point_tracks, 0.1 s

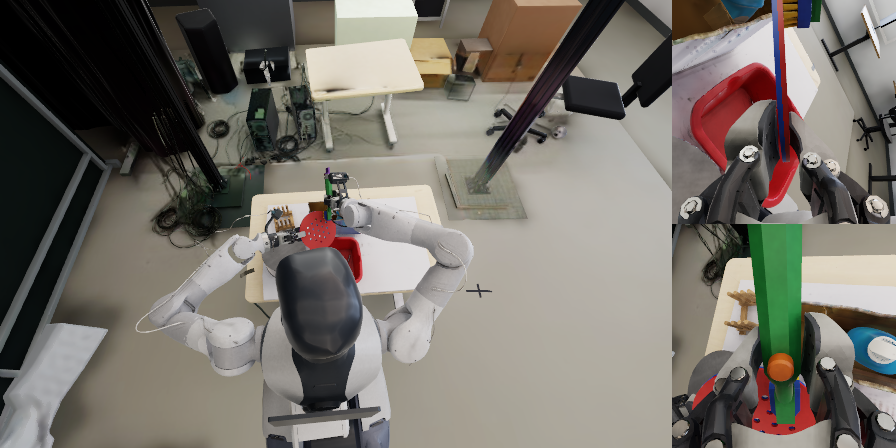R -30 -111 1194, -46 -34 82, 88 -10 46, 28. L -132 39 1194, 90 -20 40, 41 3 -91, 7. Camera 1294, 0 -49 -87
0: (342.7, 205.4, 1.095)
1: (323.2, 197.2, 1.183)
2: (333.8, 196.5, 1.205)
10: (274.9, 240.1, 1.147)
11: (304.7, 233.7, 1.182)
12: (302.7, 233.3, 1.206)

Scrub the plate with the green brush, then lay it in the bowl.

0: (342.4, 208.3, 1.085)
1: (326.1, 199.6, 1.179)
2: (330.5, 199.2, 1.188)
10: (274.9, 240.1, 1.147)
11: (304.4, 233.6, 1.185)
12: (302.9, 233.3, 1.203)
